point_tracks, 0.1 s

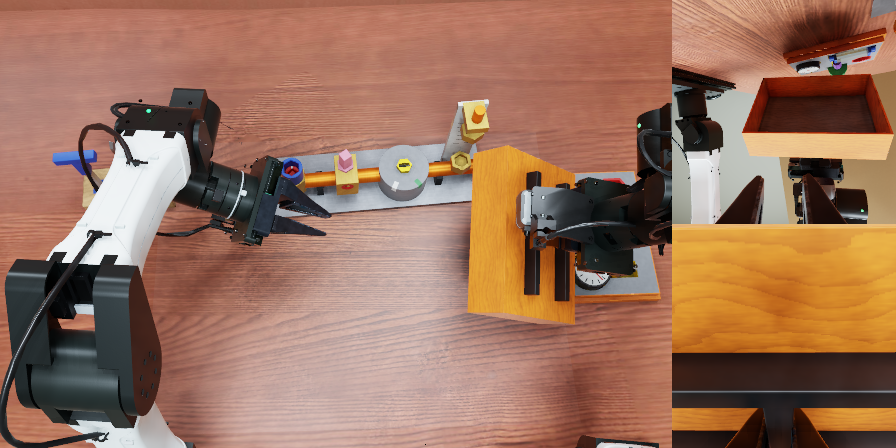R 270 16 770, -32 16 93, 8 -98 20, 10. L -24 -3 765, 89 29 36, 25 -96 16, 18. Camera 896, -2 -35 -94
0: (632.1, 221.3, 0.658)
1: (557.1, 249.4, 0.767)
2: (557.5, 225.4, 0.773)
10: (222.4, 191.0, 0.722)
11: (320.5, 206.8, 0.768)
12: (312.5, 236.7, 0.762)

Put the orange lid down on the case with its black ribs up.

0: (653.6, 198.3, 0.657)
1: (591.2, 231.5, 0.770)
2: (590.4, 215.7, 0.775)
10: (222.4, 191.0, 0.722)
11: (320.6, 206.2, 0.768)
12: (312.3, 237.3, 0.762)
